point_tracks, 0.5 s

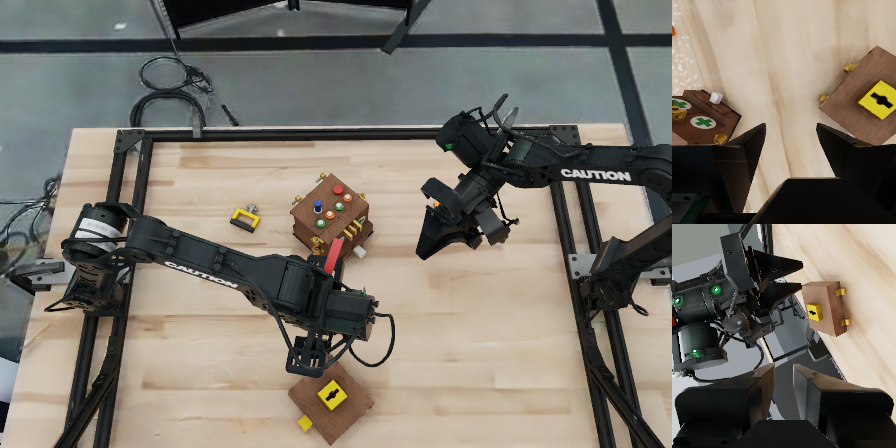R 141 43 888, -65 76 -2, 42 38 82, 14. L -19 164 935, 20 29 94, -18 95 -26, 59. Camera 1022, -1 -42 -91
0: (471.7, 194.0, 0.890)
1: (420.5, 246.9, 0.874)
2: (426.7, 254.2, 0.902)
10: (307.4, 310.3, 0.823)
11: (320.3, 344.2, 0.925)
12: (328.8, 297.8, 0.946)

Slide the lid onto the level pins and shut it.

0: (471.7, 194.0, 0.890)
1: (420.4, 246.8, 0.874)
2: (426.6, 254.1, 0.902)
10: (318.5, 341.7, 0.813)
11: (310.9, 391.2, 0.893)
12: (343.5, 356.2, 0.924)
